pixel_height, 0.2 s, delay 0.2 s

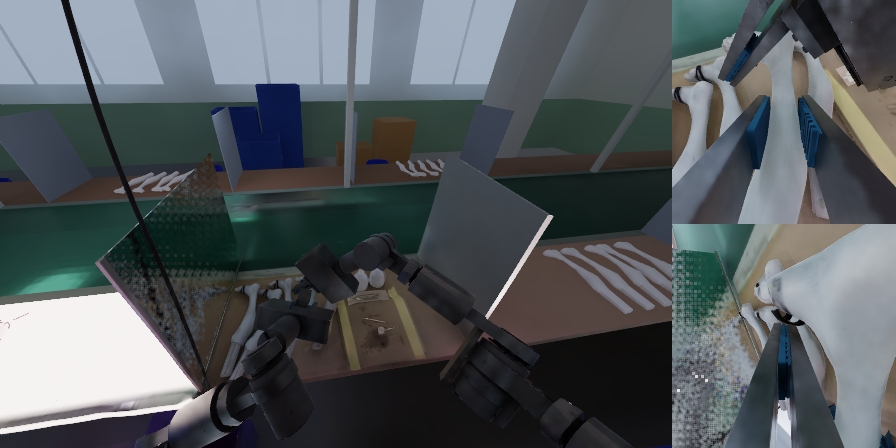R -102 514 426, -69 70 19, 65 71 -27, 0. L -66 512 368, 9 67 73, 98 6 -18, 22. Base. Camera 585, 0 57 82, 100 -1 0

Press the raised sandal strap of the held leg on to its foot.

R299284078500500501500 L309305073500499500478 B500500500
